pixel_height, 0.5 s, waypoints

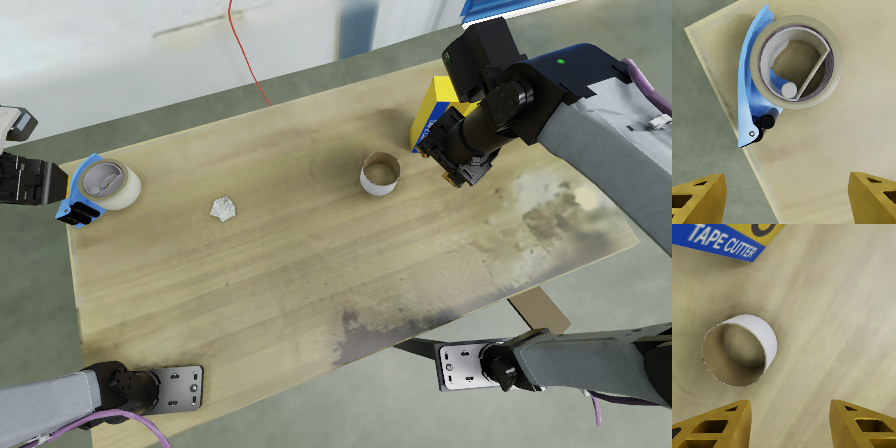R 189 455 260, -4 97 23, 72 19 -67, 37. L -444 446 202, -5 96 27, 100 6 -4, 59. Camera 610, 3 95 31, 100 -3 0

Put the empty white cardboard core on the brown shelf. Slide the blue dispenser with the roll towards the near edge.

R401171103488527509499 L049195108488504504499
